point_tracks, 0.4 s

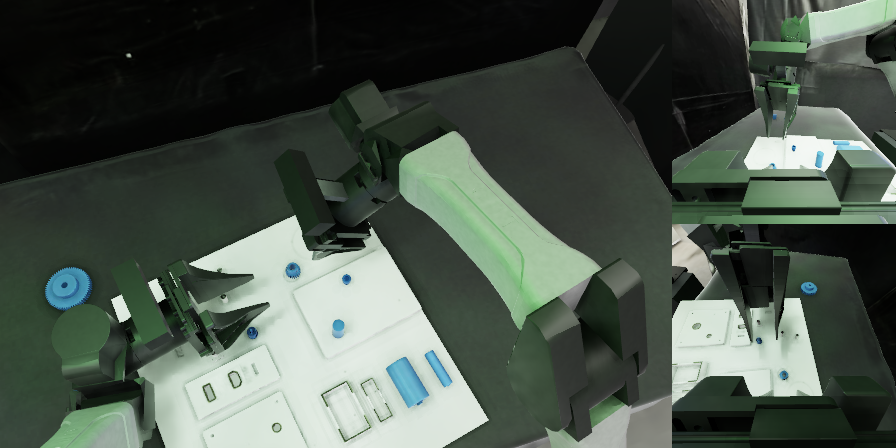R -27 25 742, -68 50 53, -38 -86 34, 34. L -105 89 708, 86 -45 24, 51 77 -38, 41. Camera 772, 1 -43 -90
0: (381.2, 195.2, 0.679)
1: (323.2, 261.1, 0.733)
2: (308.4, 225.3, 0.751)
10: (165.0, 341.9, 0.680)
11: (264.1, 314.3, 0.697)
12: (242.3, 275.0, 0.720)

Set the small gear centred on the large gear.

0: (378.2, 196.1, 0.695)
1: (322.4, 261.4, 0.748)
2: (307.5, 226.8, 0.767)
10: (165.0, 342.0, 0.680)
11: (264.1, 314.3, 0.697)
12: (242.3, 275.2, 0.720)
